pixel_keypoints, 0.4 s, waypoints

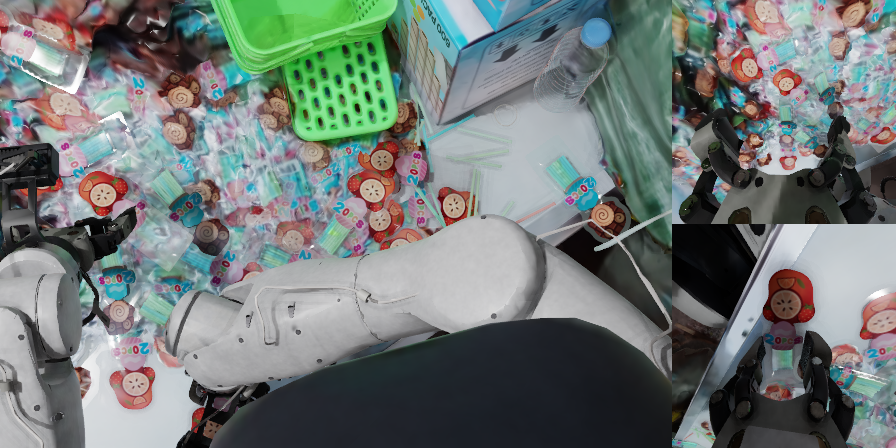R -140 221 1090, -9 44 89, -95 -32 7, 51. L -303 -4 978, -7 -38 92, 99 -12 2, 120. Camera 1123, 0 -20 -98

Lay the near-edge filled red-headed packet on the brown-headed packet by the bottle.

R391712499414761500373740499
